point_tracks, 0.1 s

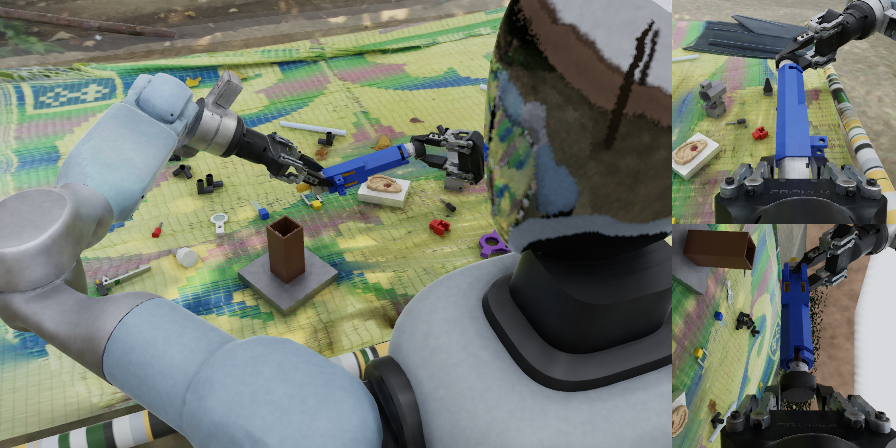R 142 -132 1091, -83 -23 51, -20 -74 -65, 36. L -18 -80 1073, 80 31 52, 25 61 -75, 36. Camera 883, 0 -75 -66
0: (484.4, 160.1, 1.030)
1: (420.3, 160.6, 1.110)
2: (416.6, 134.2, 1.073)
10: (264.4, 150.9, 1.011)
11: (329.3, 186.2, 1.052)
12: (321.3, 168.0, 1.094)

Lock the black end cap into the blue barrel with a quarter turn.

0: (488.1, 159.5, 1.030)
1: (422.5, 151.7, 1.098)
2: (421.2, 142.3, 1.085)
10: (268.1, 150.5, 1.008)
11: (330.7, 180.0, 1.061)
12: (328.0, 173.4, 1.076)
